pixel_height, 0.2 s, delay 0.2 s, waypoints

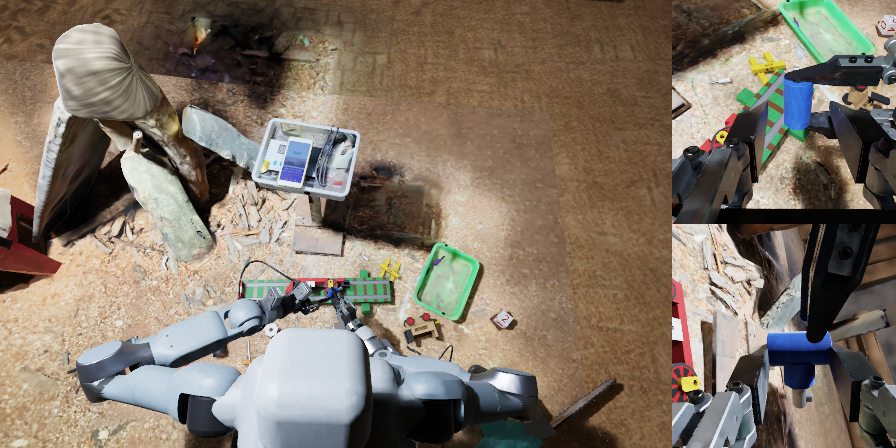R -12 1281 301, -53 19 83, 18 -92 33, 38. L -33 1265 295, 75 55 36, 54 -20 -82, 41. Camera 1568, 0 92 40, 100 0 0

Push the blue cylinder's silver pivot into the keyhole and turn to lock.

R332293288500500500462 L329293294500500500501
